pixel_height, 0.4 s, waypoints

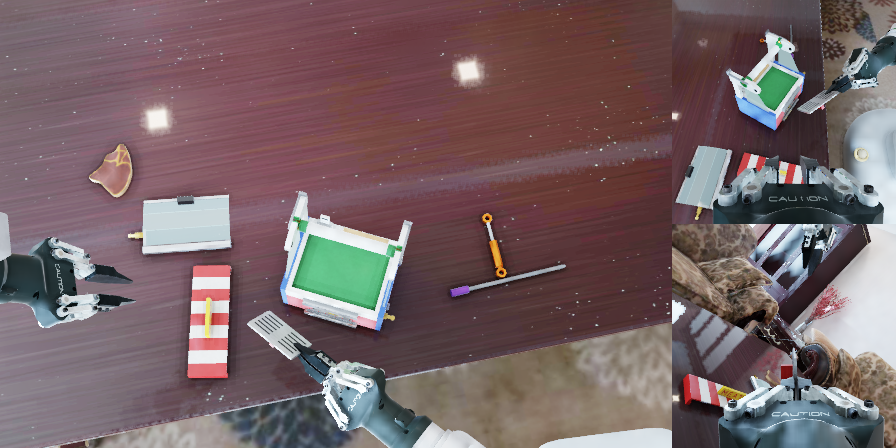R -48 974 201, -77 7 63, 42 -69 59, 4. L -243 847 243, 55 82 14, 25 -1 -97, 24. Camera 1148, 0 93 36, 100 0 0

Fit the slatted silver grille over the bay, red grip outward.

R341353212480516527496 L126291301500500500501
